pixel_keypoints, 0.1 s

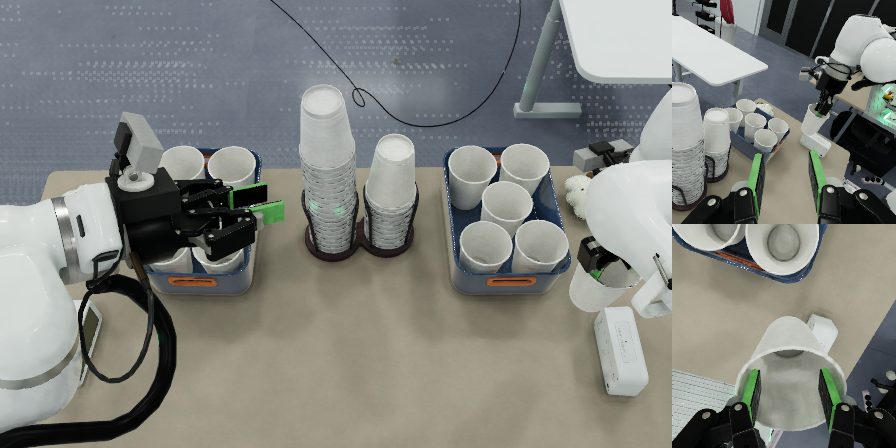R 398 62 940, 2 55 83, 95 -28 16, 57. L -81 -24 740, 88 -21 43, 48 49 -73, 44. Camera 1058, -2 -55 -83

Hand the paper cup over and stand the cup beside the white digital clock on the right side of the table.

R801497502747577502796553502 L325502500441490498417449502
